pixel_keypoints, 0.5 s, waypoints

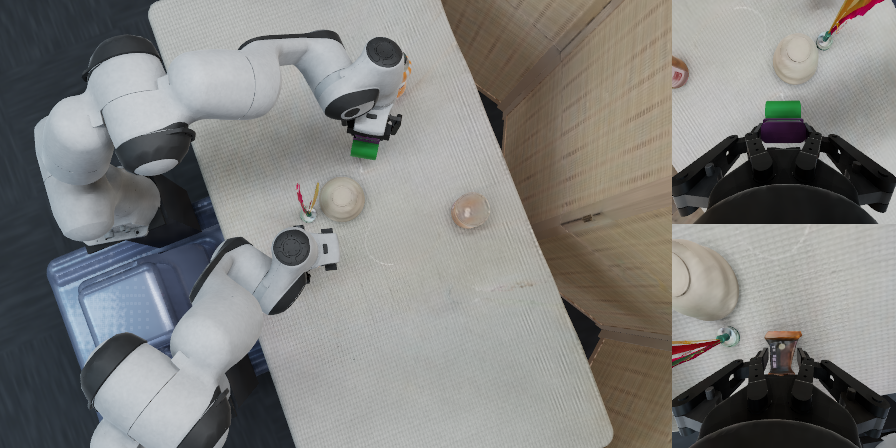R -77 78 1446, 1 10 99, 11 99 -10, 45. L 75 -216 1418, -4 31 95, -98 -18 2, 59. Camera 1495, 0 -11 -99

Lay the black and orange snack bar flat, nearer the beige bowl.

R463548489466544488466560491 L537326500523361500540366500
